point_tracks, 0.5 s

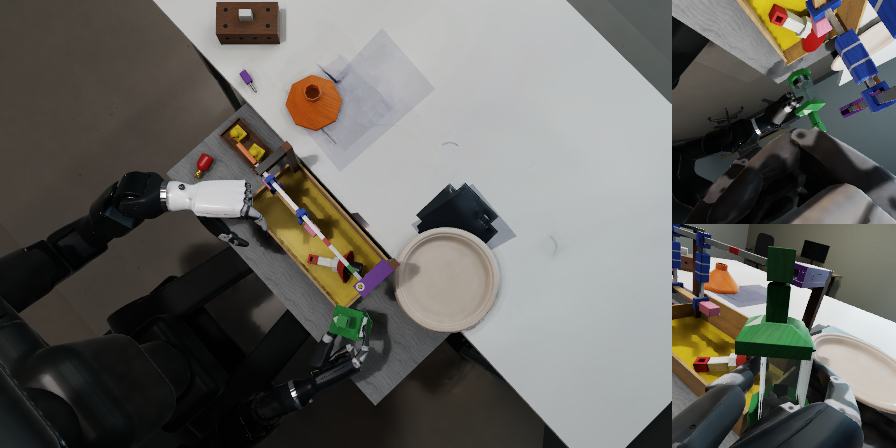R 31 197 1008, 28 -95 17, 93 22 -28, 40, tips -14 80 179, -17 138 189, -23 87 125, -40 84 125, -57 84 116. L -149 27 951, 54 76 37, 83 -40 -39, 38, tips 21 92 170, 22 153 175, 26 104 118, 46 107 114, 62 108 107. Camera 1102, 0 -10 -100
0: (335.1, 386.6, 0.987)
1: (337.8, 320.9, 1.016)
2: (366.6, 329.3, 0.999)
3: (-0.014, 0.080, 0.179)
4: (-0.017, 0.138, 0.189)
5: (-0.023, 0.087, 0.125)
6: (-0.040, 0.084, 0.125)
7: (-0.057, 0.084, 0.116)
10: (214.8, 187.4, 0.907)
11: (267.6, 232.5, 0.940)
12: (243.3, 244.7, 0.962)
13: (0.021, 0.092, 0.170)
14: (0.022, 0.153, 0.175)
15: (0.026, 0.104, 0.118)
16: (0.046, 0.107, 0.114)
17: (0.062, 0.108, 0.107)

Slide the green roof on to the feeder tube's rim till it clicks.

0: (348.8, 405.6, 1.026)
1: (381.4, 353.7, 1.038)
2: (389.4, 360.1, 1.035)
10: (215.1, 186.9, 0.907)
11: (268.9, 231.8, 0.938)
12: (241.9, 245.3, 0.962)
13: (0.021, 0.093, 0.170)
